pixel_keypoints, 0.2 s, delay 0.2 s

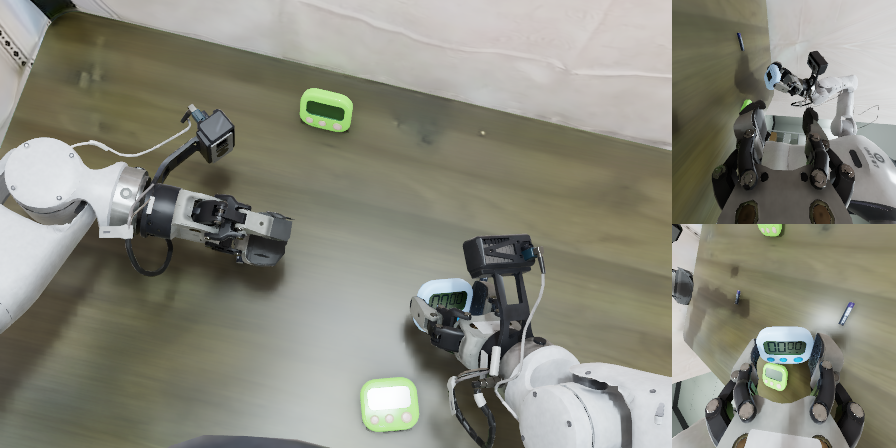R 122 88 948, -42 -38 82, 90 -4 44, 72. L -61 12 903, 97 21 8, 14 -25 -96, 49. Camera 1044, 0 -28 -96

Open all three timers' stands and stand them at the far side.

R665682497562616478595580462 L334482500445505503441527498
